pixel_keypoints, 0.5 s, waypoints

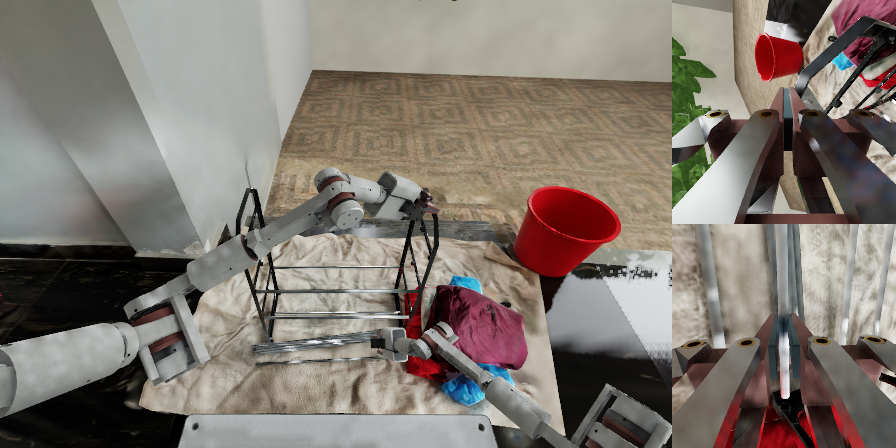R 130 379 1046, -23 27 94, -4 -96 27, 8. L 219 -36 728, 73 10 67, -49 77 41, 0. Base. Camera 1051, 0 -71 -71

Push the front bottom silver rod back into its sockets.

R553676503540676504539668501 L565465503592484504597474504 B500500501
